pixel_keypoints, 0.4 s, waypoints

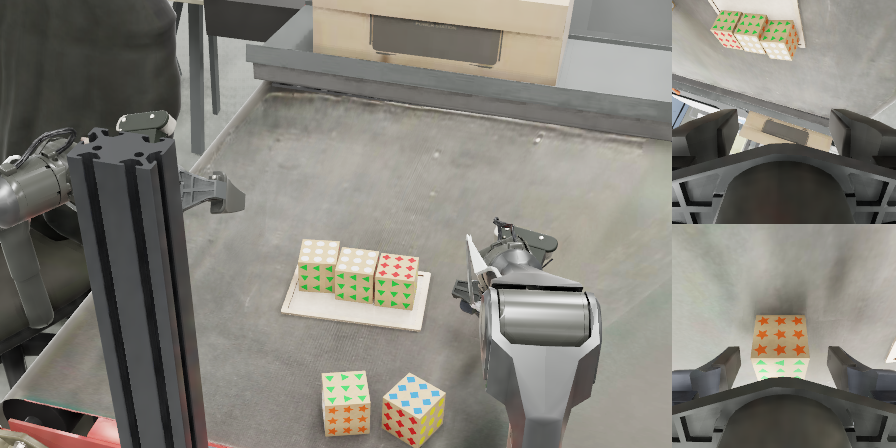R 245 132 1269, 25 38 89, -89 -27 36, 86. L -165 -27 1197, 52 13 84, -85 3 52, 85. Camera 913, 0 -81 -59

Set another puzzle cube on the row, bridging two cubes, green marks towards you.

R679611516708662521663640509 L313446511344465511412465510
